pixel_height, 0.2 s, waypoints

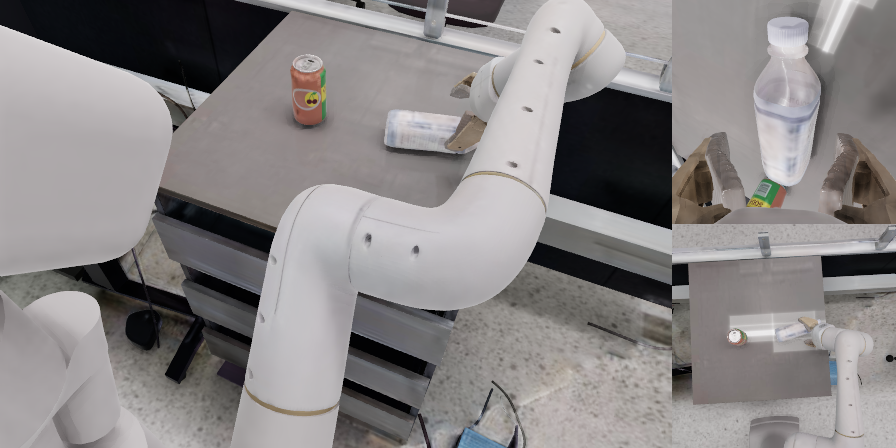R 208 564 691, -35 82 45, -16 42 -89, 86. Camera 641, 0 78 63, 100 0 0

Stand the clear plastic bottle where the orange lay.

R454121075500500500499
